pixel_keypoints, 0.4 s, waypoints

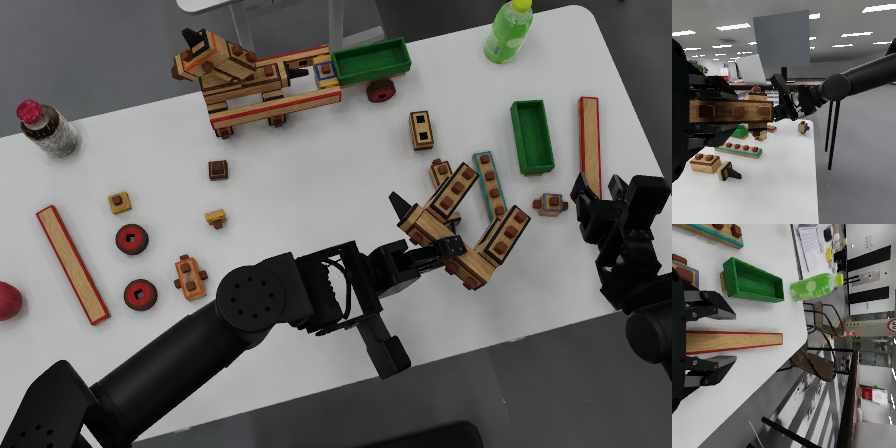R 438 -69 1055, 7 -69 72, 100 8 -1, 49. L 157 38 876, 88 -24 41, -30 37 88, 31. Camera 1045, 0 -28 -96

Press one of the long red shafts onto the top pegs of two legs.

R778518507739441508783446507 L540576497610547483616539514
